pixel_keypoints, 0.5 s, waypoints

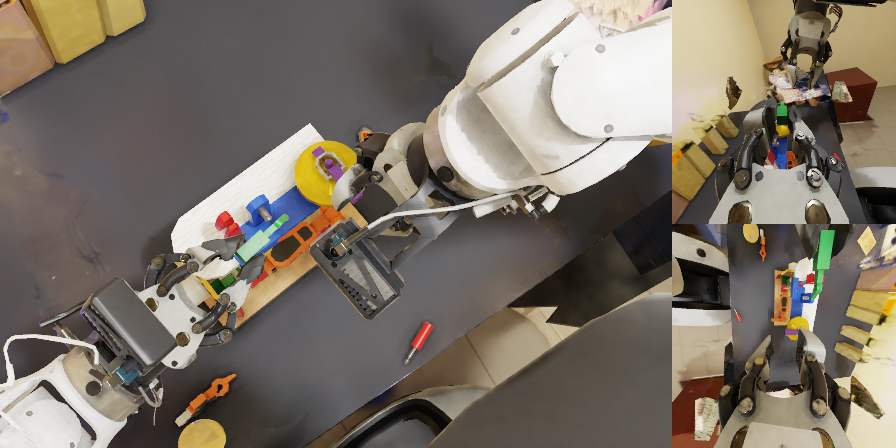R 26 -14 652, -46 27 85, -65 -75 -11, 32. L -78 25 637, 74 -67 4, 67 74 2, 13. Camera 1001, 0 -27 -96

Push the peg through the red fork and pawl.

R604521681579596661539543670 L193716514307612491295584499
